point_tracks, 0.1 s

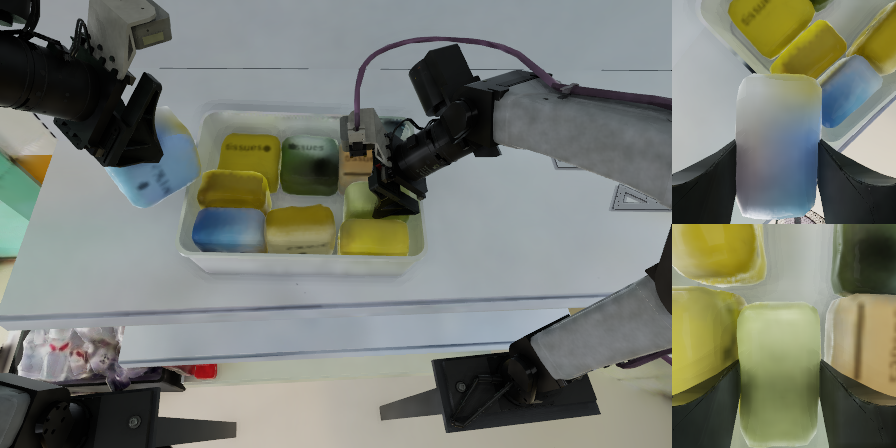R 63 -42 618, -70 36 62, -2 -88 48, 55. L -232 -103 466, 38 -4 92, 72 64 -27, 53. Camera 618, 5 -46 -88
0: (441.3, 163.4, 0.543)
1: (377.4, 218.2, 0.600)
2: (374.1, 178.3, 0.636)
10: (31.0, 115.9, 0.355)
11: (160.2, 155.9, 0.456)
12: (124.7, 120.3, 0.476)

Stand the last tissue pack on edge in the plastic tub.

0: (441.0, 161.3, 0.541)
1: (377.7, 219.2, 0.597)
2: (373.4, 173.8, 0.635)
10: (90.9, 51.5, 0.351)
11: (210.1, 115.8, 0.441)
12: (191.9, 80.6, 0.463)
